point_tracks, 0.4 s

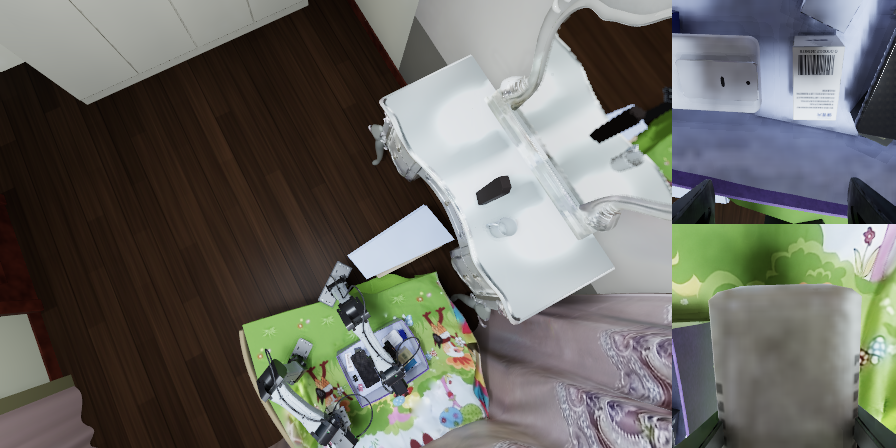R 8 769 1271, 14 42 90, -89 45 -8, 52. L 187 532 1357, 0 4 100, -77 64 -3, 66. Camera 1585, 0 -18 -98
0: (333.7, 423.2, 1.163)
1: (346.2, 414.7, 1.273)
2: (329.8, 423.9, 1.268)
10: (384.9, 361.3, 1.237)
11: (372.8, 357.1, 1.356)
12: (388.4, 343.7, 1.358)

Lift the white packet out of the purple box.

0: (333.9, 422.3, 1.170)
1: (345.0, 412.7, 1.283)
2: (329.7, 422.3, 1.276)
10: (382.8, 364.0, 1.272)
11: (372.2, 359.0, 1.391)
12: (385.6, 347.3, 1.393)
